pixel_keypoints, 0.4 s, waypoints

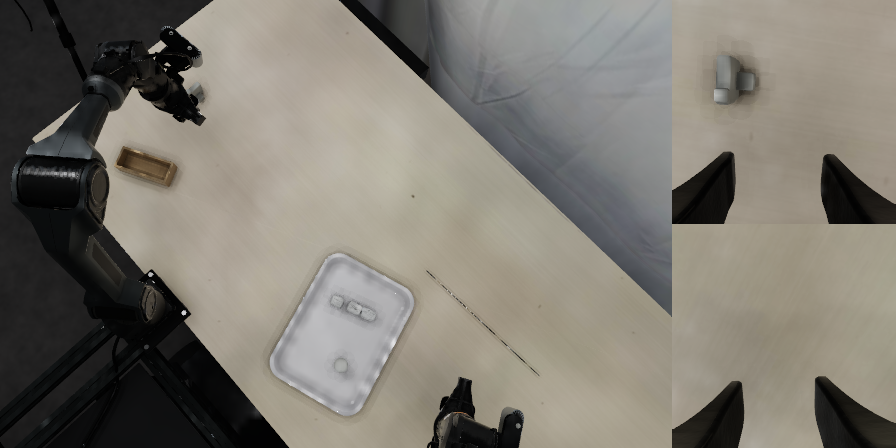R 197 348 870, 10 25 96, -28 93 -21, 39. L -303 -241 999, 11 1 99, 77 63 -9, 47. Camera 1023, 0 -23 -97

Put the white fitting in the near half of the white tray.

R622814500617769501609826500 L303249514350294510323263513
